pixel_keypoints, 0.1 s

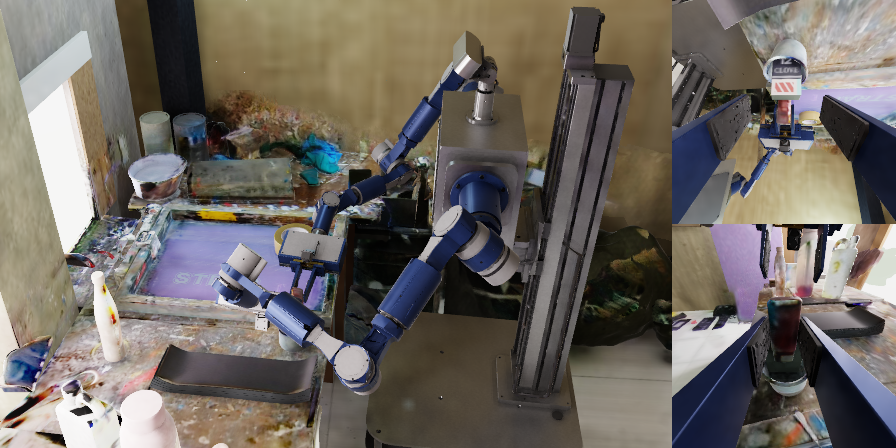R -87 167 1734, -24 75 -62, -97 -13 21, 25. L -123 189 1630, 26 23 94, -95 -13 29, 68. Camera 1367, 0 -83 -56

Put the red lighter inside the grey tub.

R476547499468606500457604498 L427617501428623501464632501
